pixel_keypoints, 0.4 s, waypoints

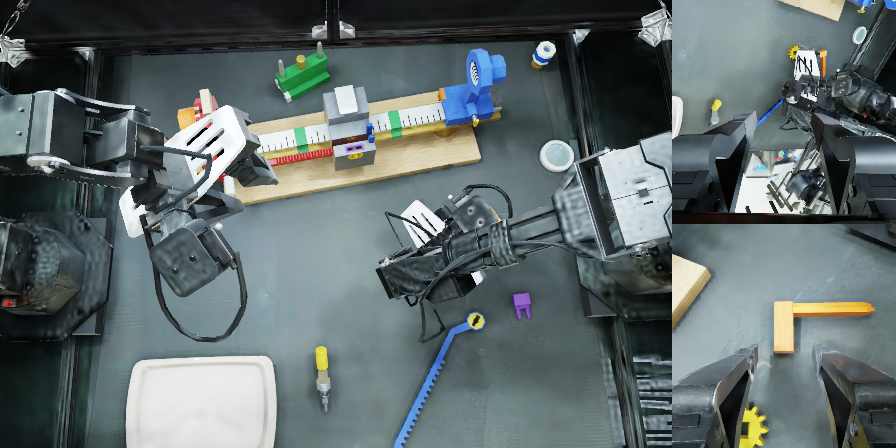R 215 6 881, 64 -30 71, 60 78 -20, 42. L -86 -33 565, 51 16 84, 77 -52 -37, 43. Camera 885, 0 -27 -96

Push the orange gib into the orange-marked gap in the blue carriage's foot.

R601535525627479520650518522 L327407500442424499395478502
